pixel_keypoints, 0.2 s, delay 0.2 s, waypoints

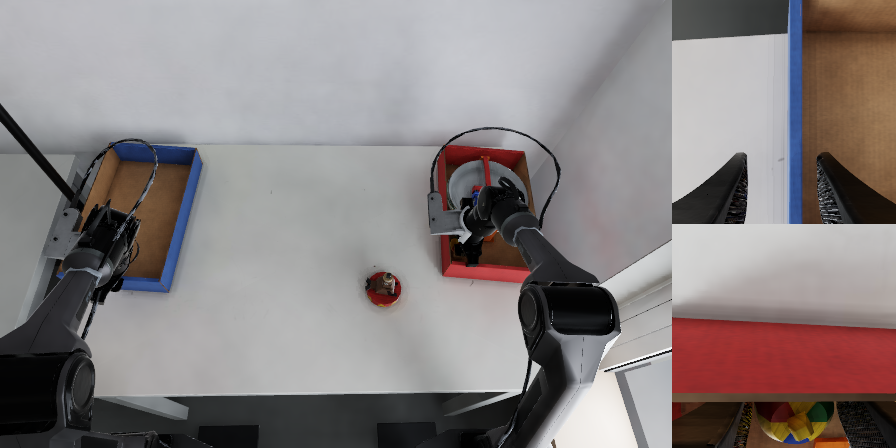R 269 42 931, -3 39 92, 3 -92 39, 49. L -416 94 790, -43 41 80, 5 -88 47, 40. Camera 850, 3 -48 -87

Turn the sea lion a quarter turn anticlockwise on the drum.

R651467430631526439628484438 L277540500282550502271600498
